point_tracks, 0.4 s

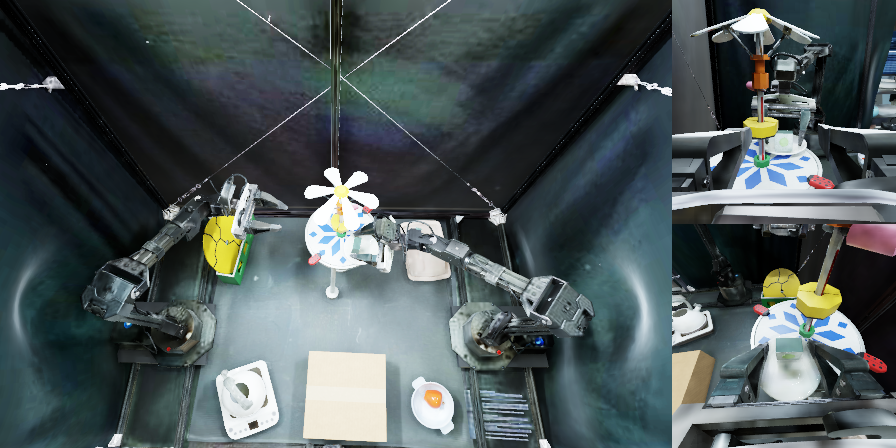R 55 59 1074, -90 2 43, 17 -90 40, 58. L -145 -19 1002, 98 14 -14, -19 88 -44, 54. Camera 1250, 1 -43 -90
0: (397.0, 245.1, 1.023)
1: (353.4, 257.9, 1.058)
2: (357.5, 232.3, 1.089)
10: (237.7, 210.8, 1.019)
11: (277.2, 229.3, 0.986)
12: (284.3, 204.7, 1.018)

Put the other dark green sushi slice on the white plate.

0: (404.7, 244.9, 1.014)
1: (360.6, 257.9, 1.050)
2: (364.5, 232.0, 1.081)
10: (237.7, 210.8, 1.019)
11: (277.2, 229.5, 0.986)
12: (284.3, 204.6, 1.018)
